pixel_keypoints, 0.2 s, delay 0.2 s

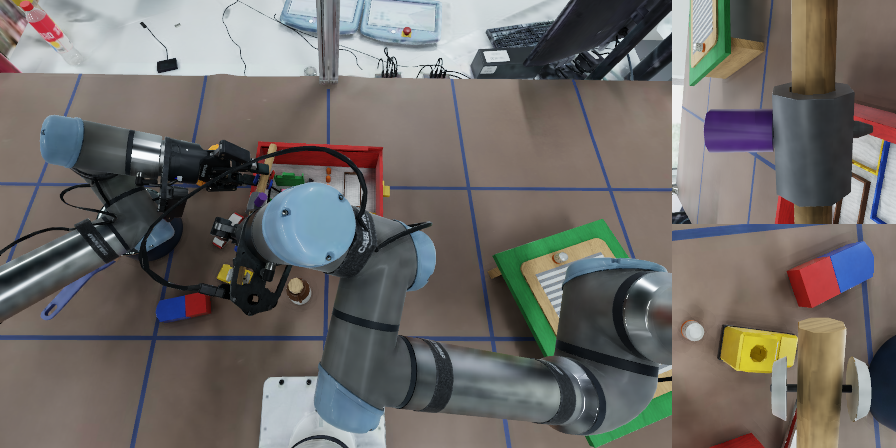R -157 31 559, -44 10 89, -86 -31 -39, 35. L -154 -98 636, 85 8 52, -50 41 76, 41. Camera 788, 1 -36 -93

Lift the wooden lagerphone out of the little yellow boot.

R428520500418529487407524512 L364414509422441508433418509
